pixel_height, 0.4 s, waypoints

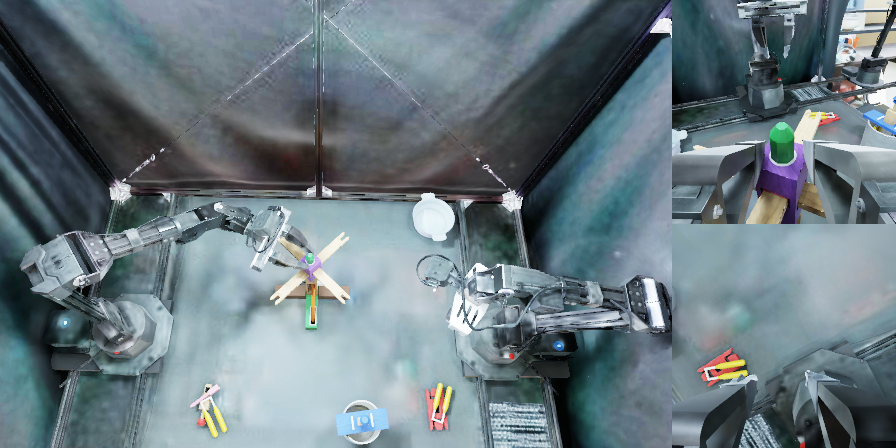R 295 979 262, -13 99 -1, 51 7 86, 32. L -31 966 378, 89 26 -37, -39 1 -92, 28. Camera 1228, 3 90 43, 100 -3 0

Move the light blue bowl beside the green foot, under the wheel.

R455292227494509495501 L291254270503499505501
